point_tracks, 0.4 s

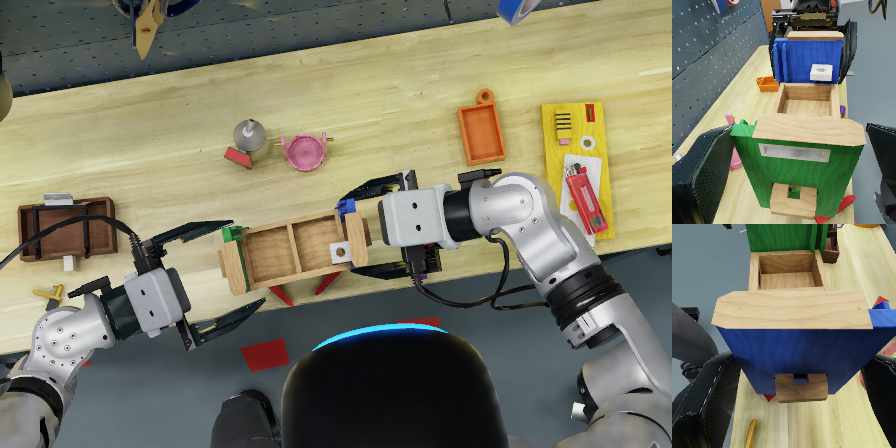R 20 10 918, -88 17 44, -16 -99 6, 66. L -95 40 888, 90 -37 24, 38 93 2, 77. Camera 1029, 0 -17 -99
0: (469.1, 213.4, 0.864)
1: (362.8, 276.6, 0.915)
2: (349.3, 192.0, 0.921)
10: (120.4, 313.9, 0.859)
11: (257.4, 311.5, 0.889)
12: (219.5, 218.6, 0.887)

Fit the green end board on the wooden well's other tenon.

0: (431.8, 214.2, 0.893)
1: (324.7, 245.3, 0.947)
2: (325.4, 202.3, 0.955)
10: (103.6, 339.7, 0.850)
11: (236.3, 302.7, 0.891)
12: (175.5, 225.7, 0.895)
